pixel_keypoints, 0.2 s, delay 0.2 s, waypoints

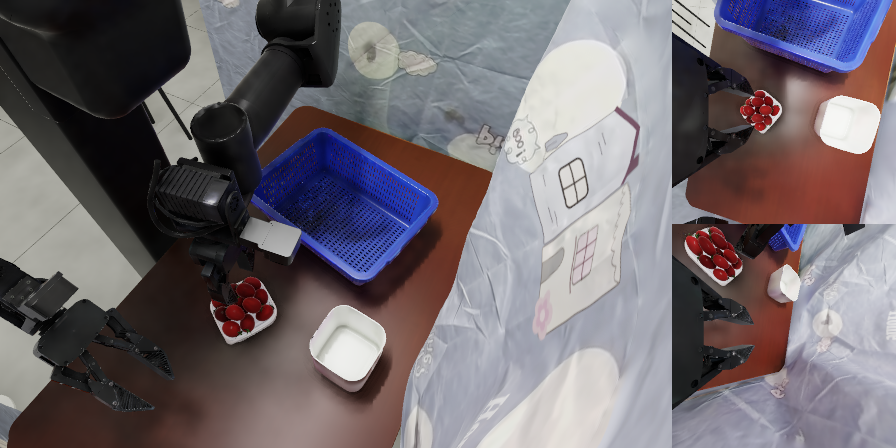R -254 233 592, 68 66 31, -38 68 -62, 40. L -173 103 741, 0 56 83, -32 78 -53, 58. Camera 803, 0 -57 -82

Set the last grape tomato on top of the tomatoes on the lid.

R248673500333720498308774502 L381526493386612491407551496
